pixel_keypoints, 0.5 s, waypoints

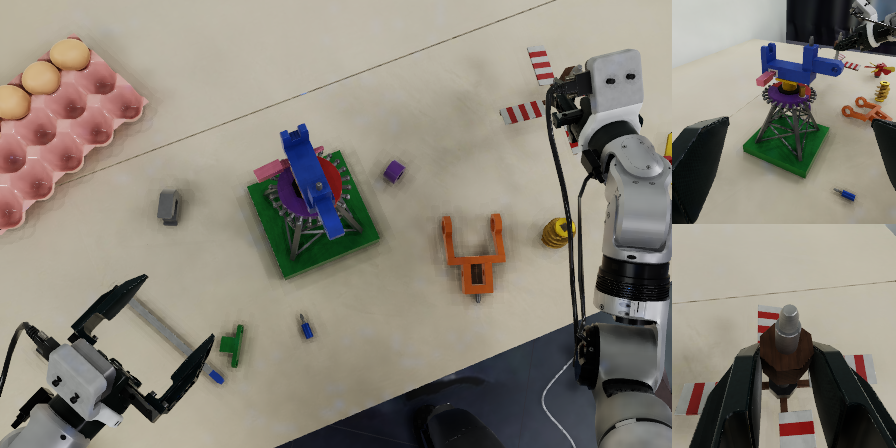R 268 -162 798, -18 -71 68, 97 -23 1, 24. L -150 82 637, 64 -72 28, 77 62 -18, 81. Camera 829, 0 -28 -96

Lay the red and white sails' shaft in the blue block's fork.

R711344433627245411642225405 L239790500379690500296580501
